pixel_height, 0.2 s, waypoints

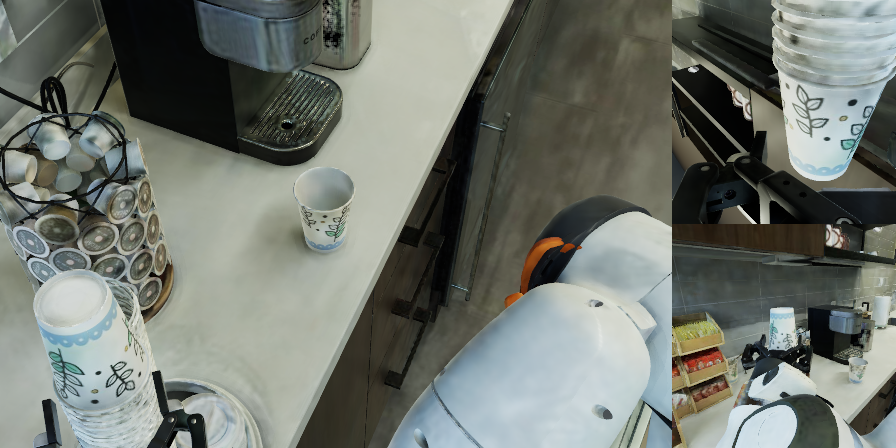R -199 633 348, -28 -27 92, -96 -1 -29, 88. Camera 996, 0 77 64, 100 0 0

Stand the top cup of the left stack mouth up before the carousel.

R092358368499497499501
